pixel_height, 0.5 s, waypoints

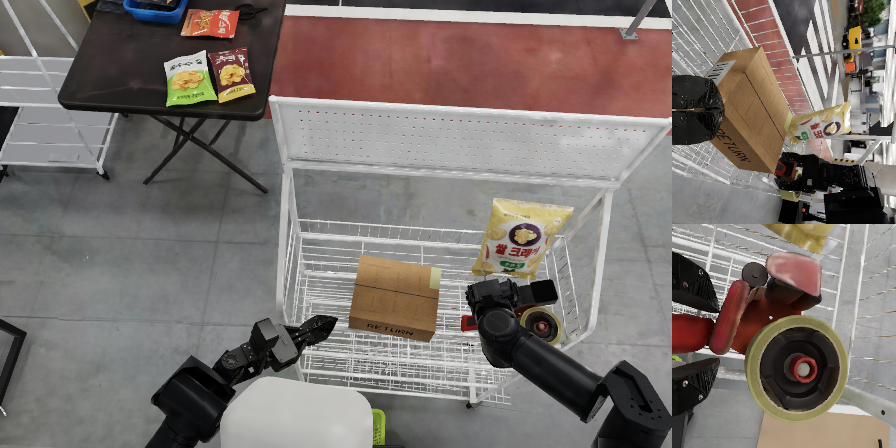R 402 1174 346, 34 94 4, 10 0 -99, 49. L -6 1062 315, 81 33 49, 52 0 -85, 0. Camera 1218, 0 88 47, 100 0 0

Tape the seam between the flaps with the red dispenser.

R499323042500500500458 L333322155
